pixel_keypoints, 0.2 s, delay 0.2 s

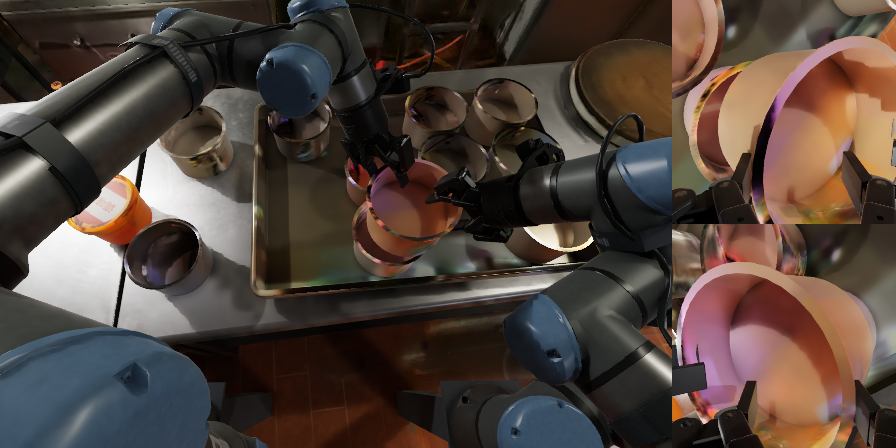R 190 -21 585, -42 8 90, 67 70 25, 63. L 101 -84 617, 42 66 62, 67 23 -70, 62. Camera 766, 0 -44 -90

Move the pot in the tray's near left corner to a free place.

R681467499607457499631503498 L547353504587437500552429502
